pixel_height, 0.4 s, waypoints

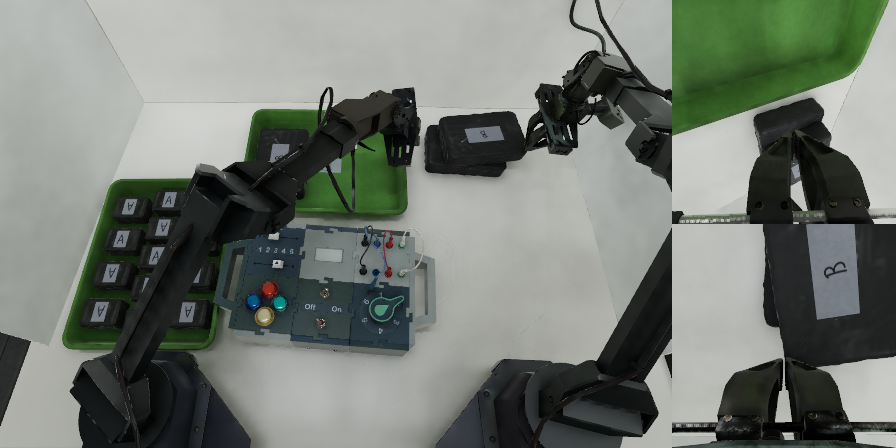R 391 655 503, -14 99 0, 5 0 100, 0. L 150 654 522, 39 85 35, 7 -40 91, 0. Camera 746, -2 90 44, 100 2 0

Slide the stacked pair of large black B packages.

R533140097507436497500 L413140092
